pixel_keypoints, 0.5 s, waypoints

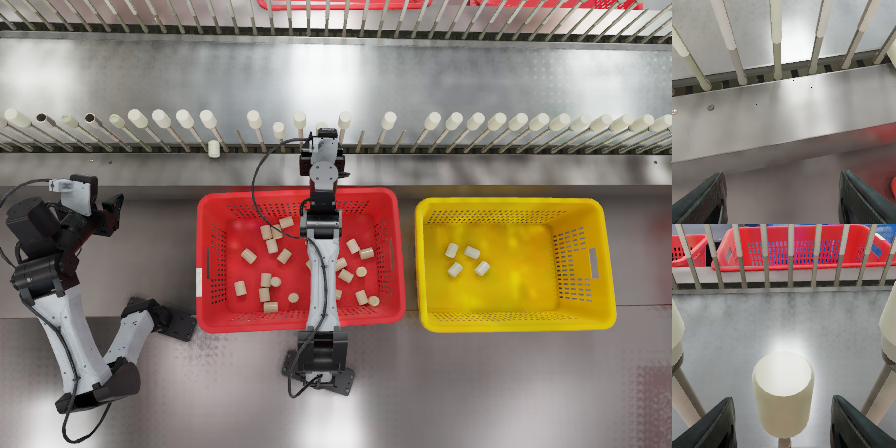R -35 -205 951, -3 -89 46, 100 -1 6, 47. L -507 -59 884, 8 -62 78, 99 16 2, 56. Camera 1081, 6 -17 -98

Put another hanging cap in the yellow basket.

R486427508470364506501365507 L239512500290465500253456500
